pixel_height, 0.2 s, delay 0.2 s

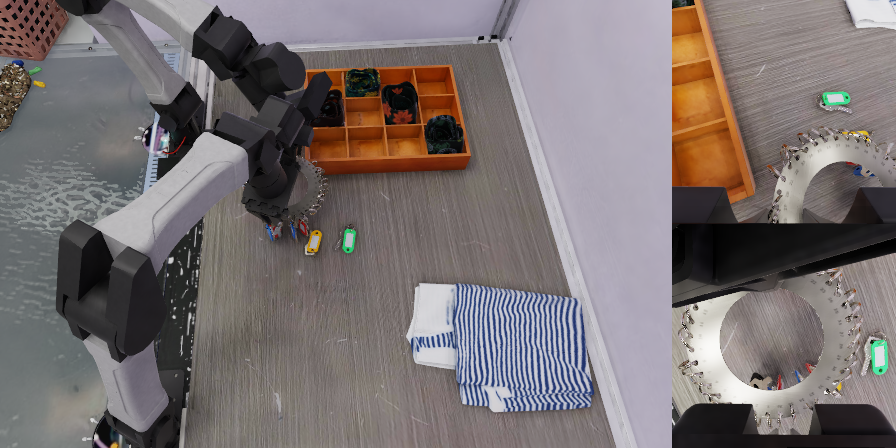R -115 729 375, 8 97 22, 95 -1 -31, 10. L -86 733 517, 51 82 -26, -29 -13 -95, 27. Camera 832, 0 89 45, 100 0 0

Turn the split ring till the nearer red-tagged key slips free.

R272221098501499501501 L292157098501499501473
